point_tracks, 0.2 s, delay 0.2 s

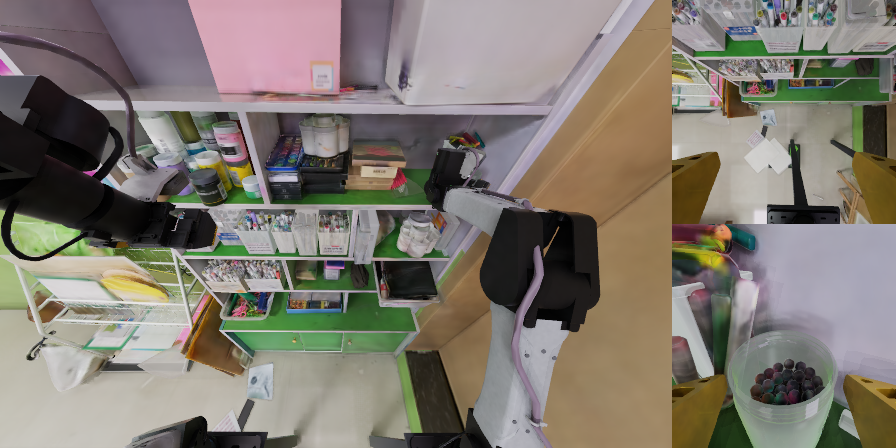R 419 -144 605, 82 -26 51, 56 56 -61, 84. L -282 24 334, -2 35 94, 100 1 2, 94. Camera 610, 1 -74 -67
0: (447.0, 184.8, 0.543)
1: (451.1, 172.7, 0.636)
2: (483.0, 186.3, 0.573)
10: (99.2, 209.0, 0.222)
11: (210.1, 237.6, 0.335)
12: (145.1, 237.3, 0.333)

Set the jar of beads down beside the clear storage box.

0: (446.7, 185.8, 0.550)
1: (450.5, 174.4, 0.644)
2: (482.0, 187.1, 0.580)
10: (99.2, 208.8, 0.222)
11: (210.1, 237.5, 0.335)
12: (145.1, 237.1, 0.333)
